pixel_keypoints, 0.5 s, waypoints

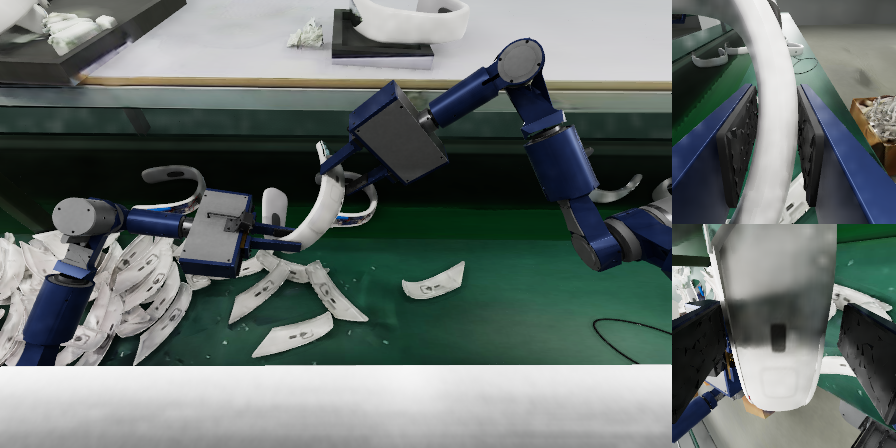R 7 -86 537, -73 38 57, 68 46 57, 62. L -76 30 532, 98 13 16, -1 80 -60, 19. Base. Head 0 51. Camera 676, 0 -62 -78

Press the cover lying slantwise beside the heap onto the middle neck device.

R564372484500417507516436466 L391510500458529512459515490 B500500500
